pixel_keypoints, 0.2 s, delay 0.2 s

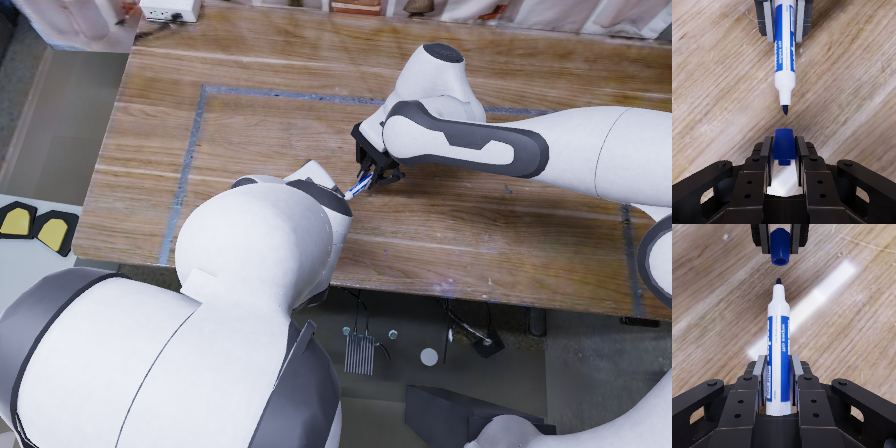R 68 -99 936, -31 54 78, -64 -73 24, 17. L -22 -29 910, 33 1 94, 64 73 -23, 17. Camera 934, 0 -30 -95

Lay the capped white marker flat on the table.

R555373498536435500530425496 L467476500493485502486475498
